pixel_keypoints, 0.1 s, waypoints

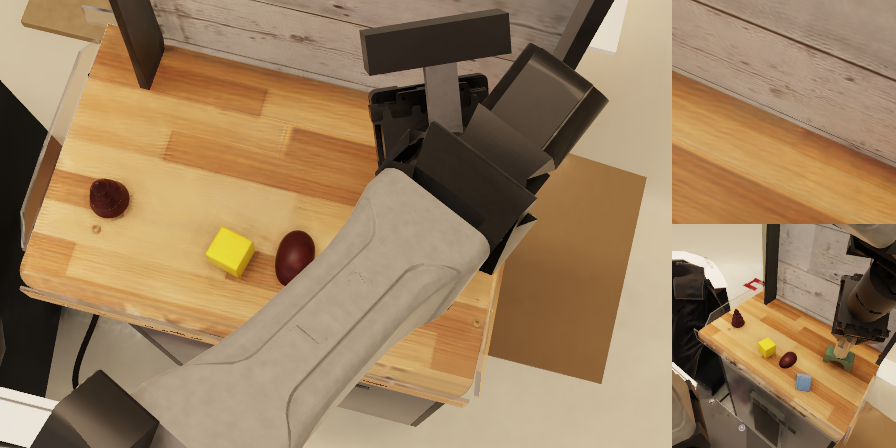R 68 -31 726, -11 -33 94, 98 -17 6, 30. Camera 768, 0 -28 -96

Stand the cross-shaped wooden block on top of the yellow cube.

R622515482573439485598433483
